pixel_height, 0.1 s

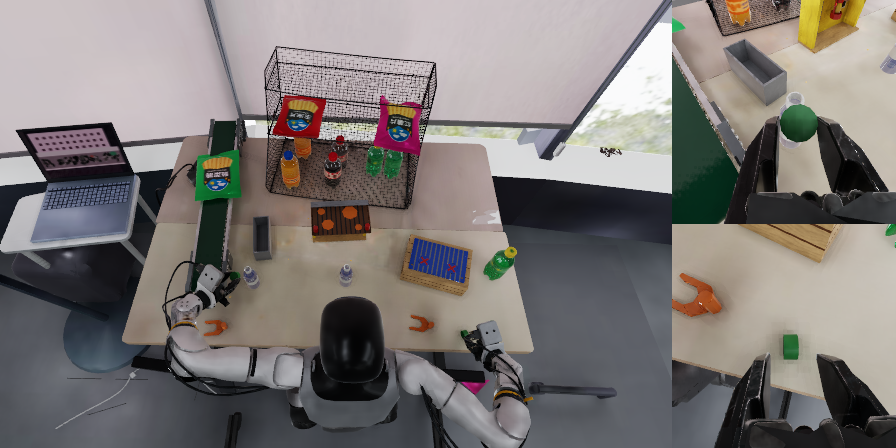R 403 1070 269, -15 76 63, 97 -1 24, 33. L -268 985 412, 50 46 73, 82 0 -57, 26. Camera 1126, 2 86 51, 100 -2 0

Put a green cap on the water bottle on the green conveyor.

R473338055500500500501 L238274133501502501474
